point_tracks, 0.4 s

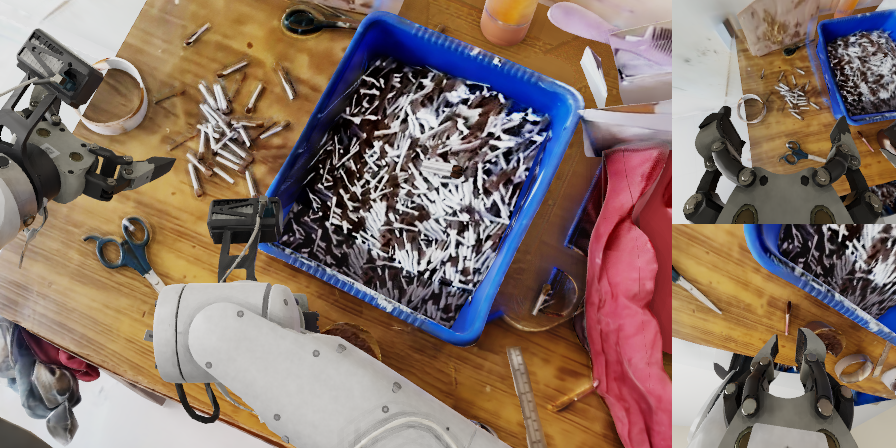R -59 102 951, 10 7 99, 99 -5 -9, 24. L -213 -99 908, 48 -46 75, 81 56 -17, 121. Camera 1008, 0 -31 -95
0: (258.3, 327.6, 0.832)
1: (258.4, 323.3, 0.953)
2: (300.1, 321.5, 0.949)
10: (32.9, 175.4, 0.818)
11: (176.2, 163.2, 0.896)
12: (66.6, 85.8, 0.920)

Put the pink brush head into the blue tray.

0: (259.5, 327.3, 0.844)
1: (259.7, 322.5, 0.965)
2: (300.2, 320.8, 0.961)
